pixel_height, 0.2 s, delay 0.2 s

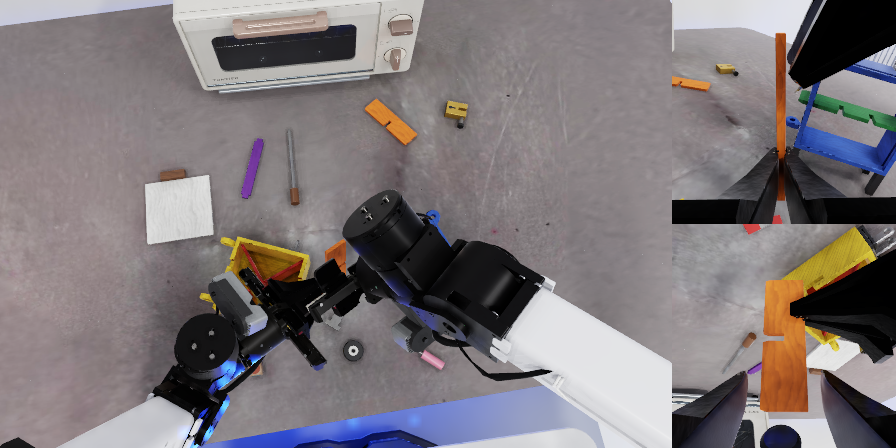R 6 597 174, -44 83 35, -78 -15 -61, 46. L -15 656 157, 77 16 61, 63 -22 -74, 4. Camera 764, 0 94 34, 100 0 0

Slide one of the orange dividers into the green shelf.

R366259207487522507499 L327301109508506500496
